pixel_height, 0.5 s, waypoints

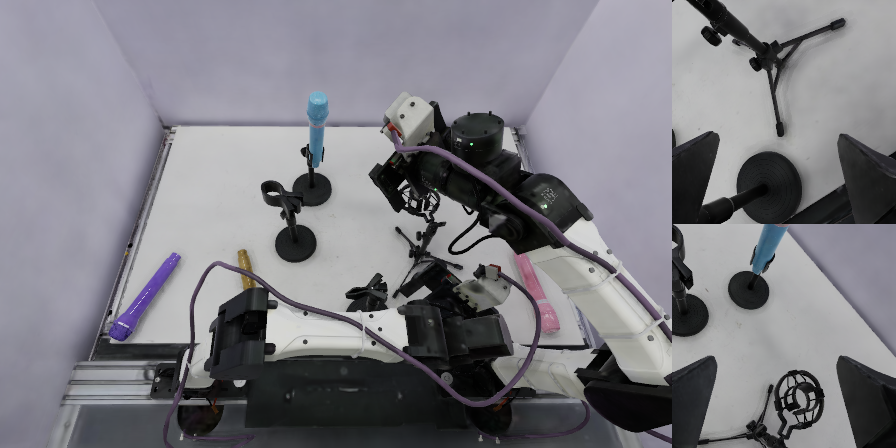R 99 468 406, -58 36 73, 65 -34 68, 91. L 193 677 253, 32 51 80, 76 37 -54, 91. Camera 858, 0 86 52, 100 0 0

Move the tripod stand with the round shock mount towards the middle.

R398155406504501505501 L425268109501446454501
